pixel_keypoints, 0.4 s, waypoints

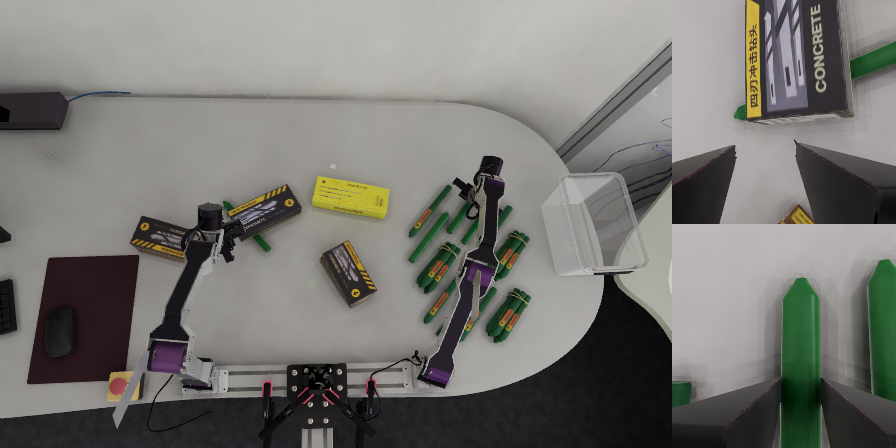R 430 -72 1405, 13 10 99, 78 61 -16, 25. L -314 1 1244, -5 -27 96, 35 90 27, 38. Camera 1301, 5 -33 -94

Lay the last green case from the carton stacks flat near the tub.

R642457502628459503643475501 L379520501392513500384490502
